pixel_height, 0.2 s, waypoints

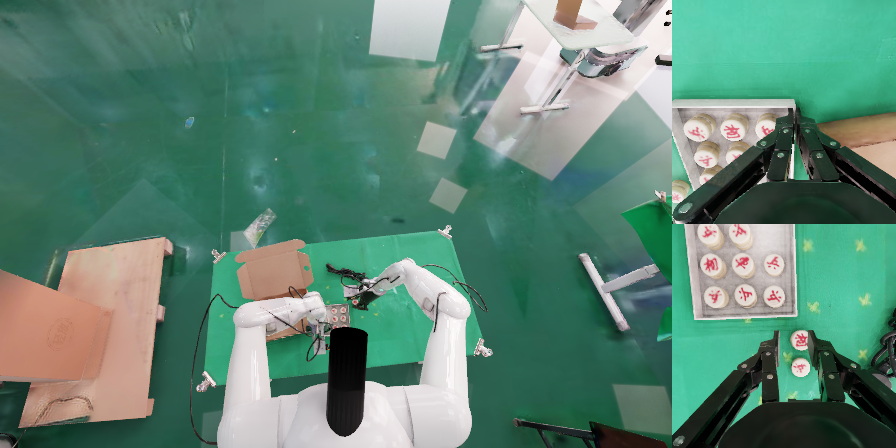R 59 1388 358, -36 93 -2, -5 0 100, 31. L -92 1423 238, 0 100 -3, -100 -1 -7, 2. Camera 1442, -2 88 48, 100 2 0

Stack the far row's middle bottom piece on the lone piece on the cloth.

R349304054501498500499 L321332019500500500498
